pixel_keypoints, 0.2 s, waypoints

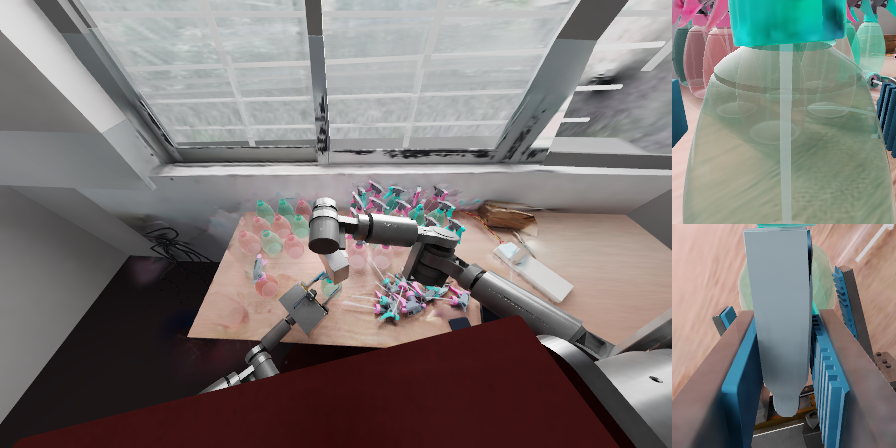R -17 158 611, 2 63 78, 47 69 -56, 18. L -22 206 669, 70 -56 44, 72 54 -44, 74. Base. Head -11 51. Camera 754, 0 -62 -78

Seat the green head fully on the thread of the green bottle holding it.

R493545499492568492498577508 L468624500 B500500500
